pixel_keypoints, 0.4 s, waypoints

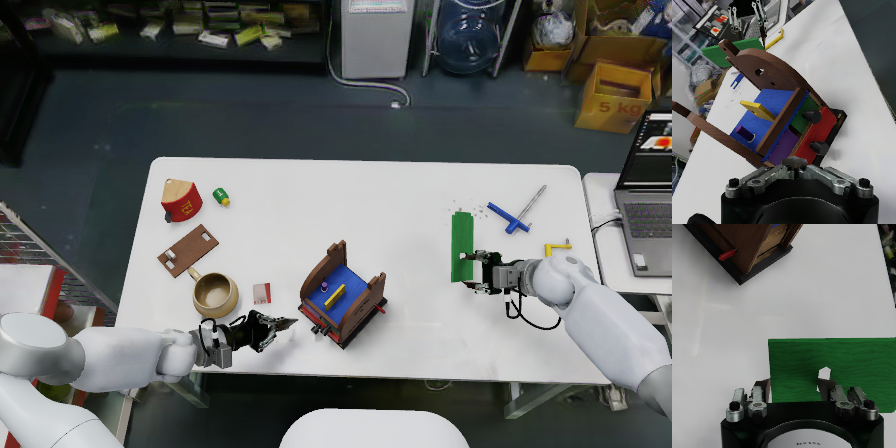R 303 109 1331, -40 1 92, 1 -100 1, 52. L -94 220 1298, 78 -13 61, 2 98 18, 0. Camera 1338, -2 -46 -89

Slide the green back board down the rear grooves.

R659603485616608477620589482 L414662500460649500459637500
